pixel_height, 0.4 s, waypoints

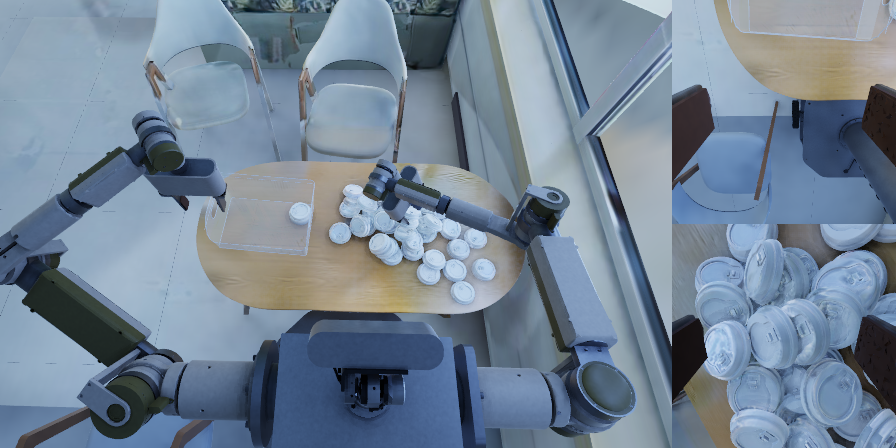R 236 1094 573, 39 92 6, -53 28 -80, 84. L -331 808 440, -1 100 2, 100 1 -3, 84. Camera 1268, -1 90 43, 100 1 0

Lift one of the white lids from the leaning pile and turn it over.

R391226113524544498500 L204204461500500500500
